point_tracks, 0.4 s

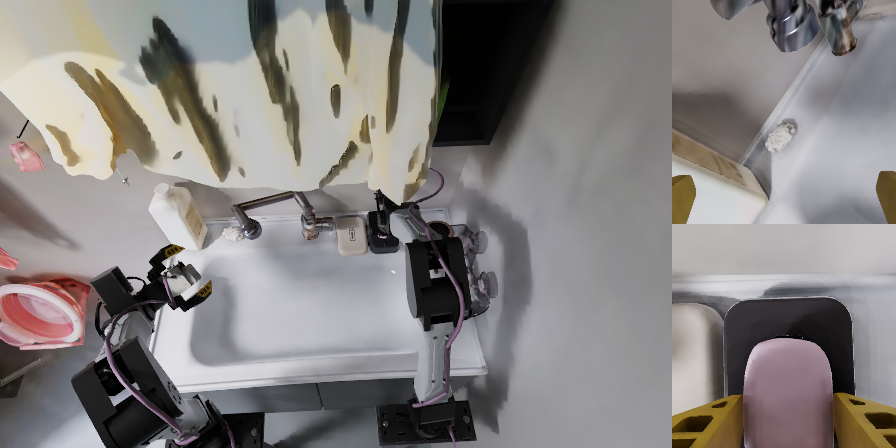R 136 4 1111, -1 9 100, 100 -6 1, 44. L -336 103 929, 51 -49 71, 60 79 12, 94. Camera 985, -1 -54 -84
0: (390.5, 221.4, 0.991)
1: (373.0, 226.1, 1.110)
2: (395.5, 224.7, 1.111)
10: (150.6, 299.3, 0.844)
11: (208.8, 286.3, 0.936)
12: (178.0, 248.7, 0.923)

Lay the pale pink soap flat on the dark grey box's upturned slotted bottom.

0: (390.7, 222.8, 1.001)
1: (374.1, 226.8, 1.121)
2: (394.7, 225.5, 1.121)
10: (150.7, 299.4, 0.844)
11: (209.0, 286.5, 0.936)
12: (178.0, 248.6, 0.923)
